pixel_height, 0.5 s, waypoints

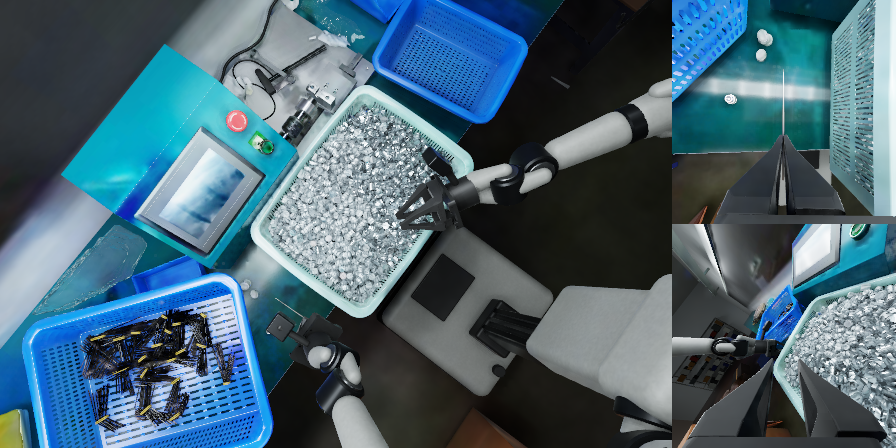R 128 774 96, -90 19 -39, -13 73 67, 30. L -62 934 -109, -29 88 39, 58 -17 80, 2. Camera 1003, 0 99 11, 100 0 0

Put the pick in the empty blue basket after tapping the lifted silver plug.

R384233243482515508499 L340294200552547495498
